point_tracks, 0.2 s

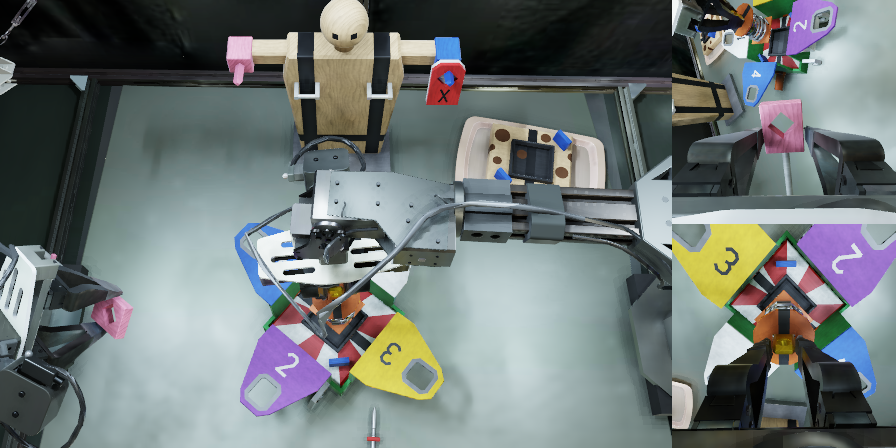R -1 75 680, 2 40 92, -100 8 -1, 19. L -239 88 615, 60 1 80, -39 88 28, 37. Camera 808, 0 -40 -92
0: (332.9, 253.1, 0.569)
1: (352.4, 288.1, 0.680)
2: (318.6, 291.0, 0.679)
10: (-17.7, 323.4, 0.519)
11: (98.6, 331.4, 0.623)
12: (114.1, 285.7, 0.607)

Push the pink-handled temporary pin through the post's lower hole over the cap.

0: (334.2, 253.0, 0.558)
1: (342.7, 289.3, 0.668)
2: (325.1, 290.9, 0.668)
10: (-2.4, 344.6, 0.511)
11: (109.4, 345.6, 0.615)
12: (118.6, 331.1, 0.610)
